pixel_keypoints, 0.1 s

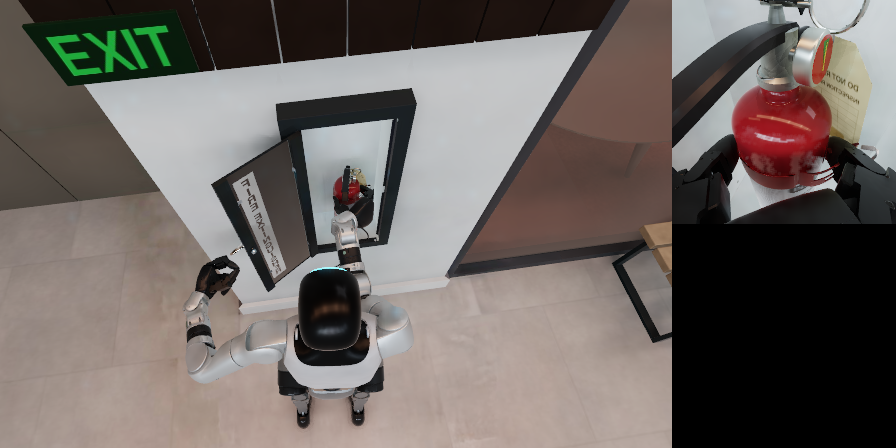R 37 -94 1197, -44 -59 68, 88 -41 22, 73, tips -16 43 135, -18 127 129, -48 46 59. L -272 129 1106, 97 -24 -6, -18 -85 49, 0, tips -1 80 121, 1 86 128, 45 45 60. Camera 1946, -2 -48 -87

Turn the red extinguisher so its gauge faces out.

R532487499502461500522446496t500500500 L363582502403563502403572502t500500500i500500500
